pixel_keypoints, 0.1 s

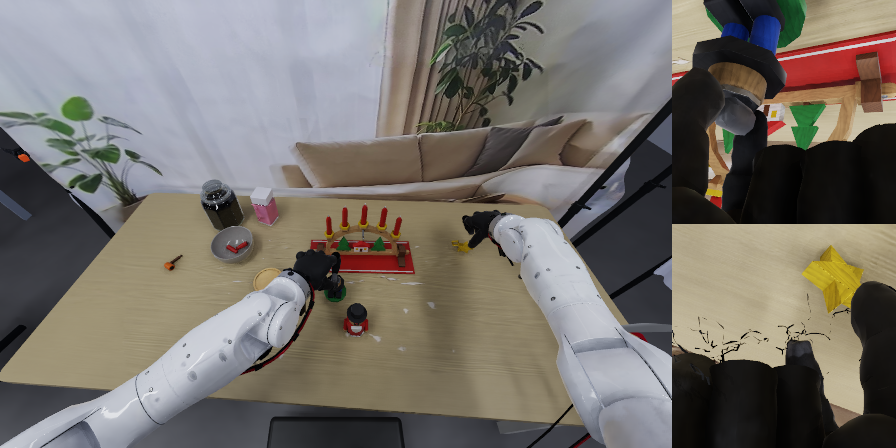R 433 46 812, -27 58 77, -31 71 -64, 37, tips 5 -124 206, 16 -164 197, -4 -128 129, 4 -129 100, 23 -132 101. L -2 141 677, 65 50 57, -2 -74 68, 20, tips -11 146 193, -1 166 184, -21 138 96, -6 135 87, 11 128 81. Camera 708, -1 -67 -74

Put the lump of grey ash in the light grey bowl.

R664488505635513501635530508t500500500i500500500 L466551500499575490499585510t500500500i500500500l500500500
